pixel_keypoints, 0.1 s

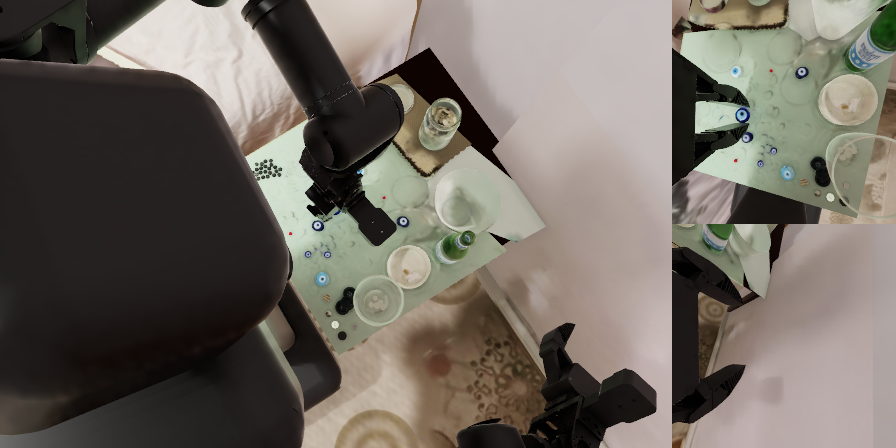R 407 188 805, 55 -47 69, 73 67 -13, 94. L -4 -33 982, 0 19 98, -74 66 -13, 28. Camera 986, 0 -19 -98

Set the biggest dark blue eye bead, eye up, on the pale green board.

L503451503495486503510465502
